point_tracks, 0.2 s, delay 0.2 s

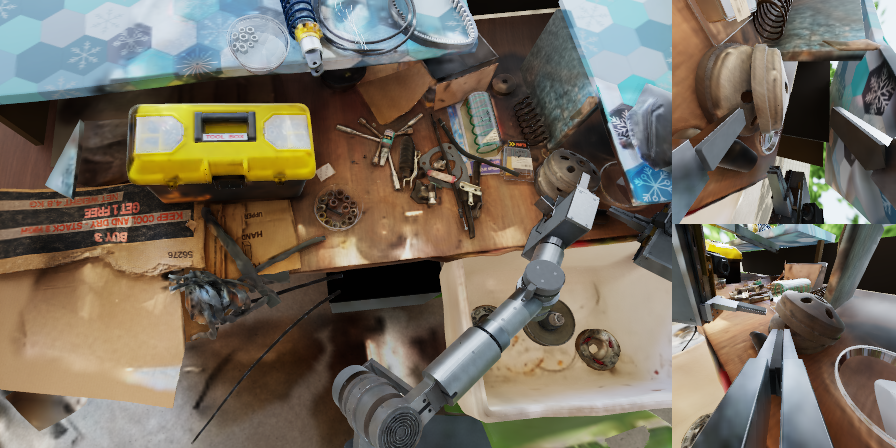R 585 -24 824, -75 -50 44, 63 -74 23, 0. L 489 -69 818, 53 -68 50, 13 -52 -84, 71. Camera 851, -2 -31 -95
0: (680.7, 242.0, 0.771)
1: (613.3, 215.9, 0.822)
2: (617.8, 208.9, 0.826)
10: (557.4, 230.9, 0.757)
11: (586.4, 177.2, 0.779)
12: (558.2, 203.2, 0.856)

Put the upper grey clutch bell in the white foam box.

10: (562.2, 223.7, 0.764)
11: (590.8, 170.9, 0.786)
12: (563.0, 195.8, 0.861)
